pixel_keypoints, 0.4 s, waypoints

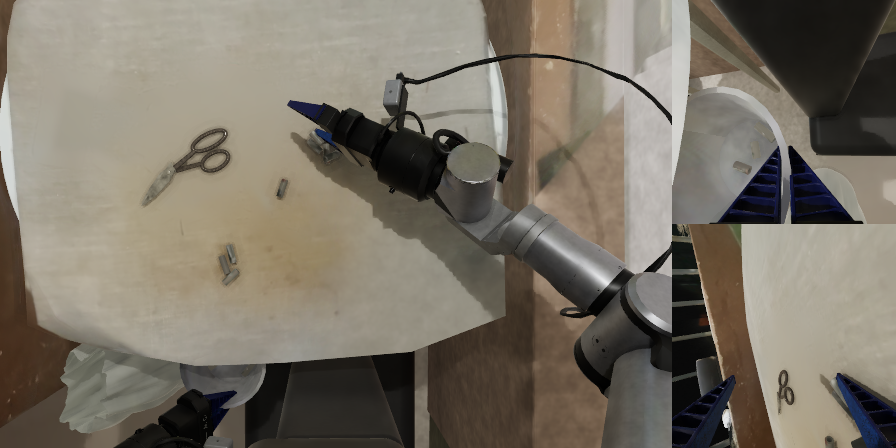R -45 -168 788, -77 -49 41, 34 23 91, 103. L -192 322 916, 58 -22 78, -1 96 28, 9. Camera 847, 3 0 -100

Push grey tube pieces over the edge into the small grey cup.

R504452499427380496463421501 L344811500398765499397751501
